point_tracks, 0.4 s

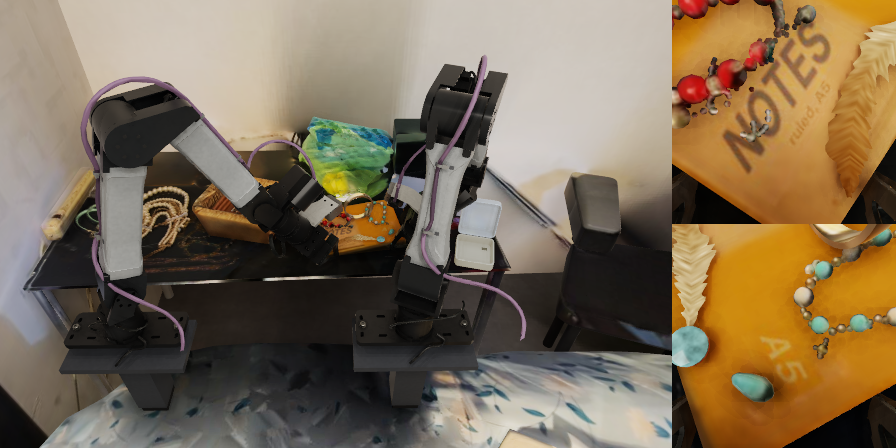R 141 20 1024, -60 46 66, 31 -63 72, 83. L -34 44 1006, 44 33 84, 69 47 -55, 81. Camera 713, -1 -75 -66
0: (439.9, 206.7, 0.945)
1: (394.6, 248.3, 0.988)
2: (404.2, 218.6, 1.061)
10: (291.8, 226.2, 0.906)
11: (336.3, 256.1, 0.979)
12: (305.2, 233.2, 1.034)

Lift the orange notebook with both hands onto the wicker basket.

0: (434.4, 205.2, 0.931)
1: (384.4, 244.3, 0.962)
2: (393.1, 217.2, 1.038)
10: (296.3, 217.5, 0.893)
11: (344.6, 245.7, 0.961)
12: (314.0, 223.5, 1.019)
